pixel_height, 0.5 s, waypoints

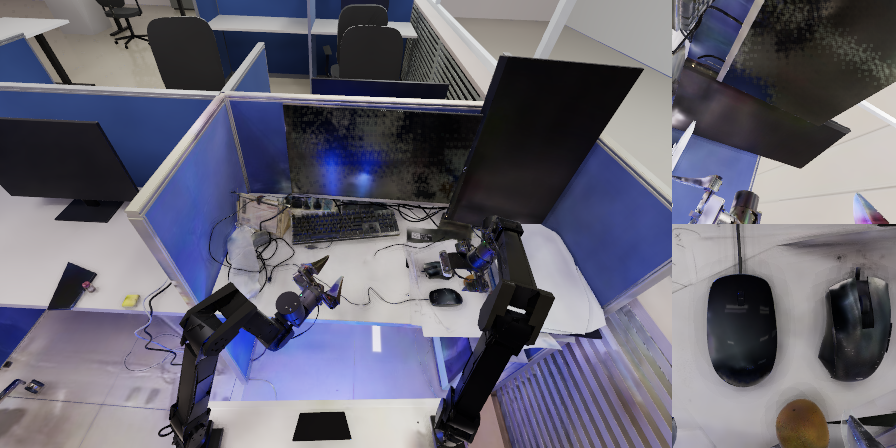R 406 754 506, -12 98 14, 0 -14 99, 79. L 12 719 501, 58 -12 80, -48 -85 22, 87. Camera 893, 2 72 69, 100 -3 0

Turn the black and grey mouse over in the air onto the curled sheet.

R469271165508499490501 L334269173500500500501
